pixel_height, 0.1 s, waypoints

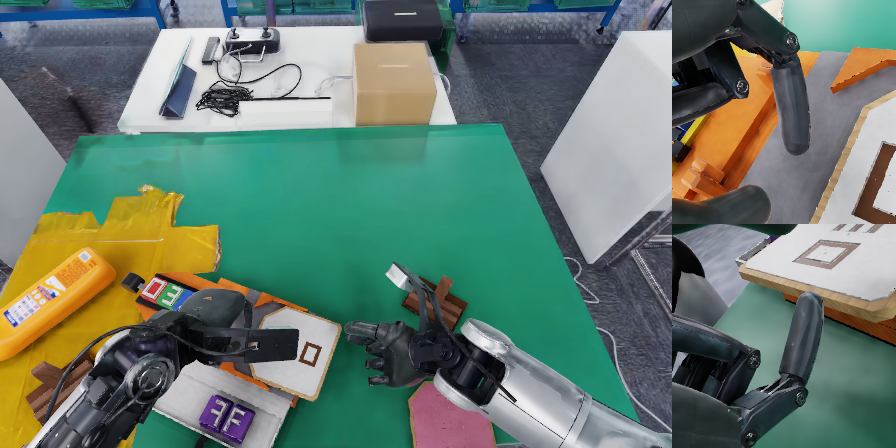R 30 637 235, -99 8 7, 8 100 1, 29, tips 76 129 62, 55 130 143, 33 95 74, 11 104 76, -11 113 68. L -154 645 234, 14 99 -6, -39 0 -92, 20, tips 45 -128 83, 5 -129 146, -10 -96 73, -31 -98 75, -50 -97 68. Camera 734, 1 81 59, 100 -1 0

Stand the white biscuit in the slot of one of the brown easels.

R351335095500500500504t499500499i500499499r500500500 L226328113511519504498t500500500i500500500m500500500l500500500
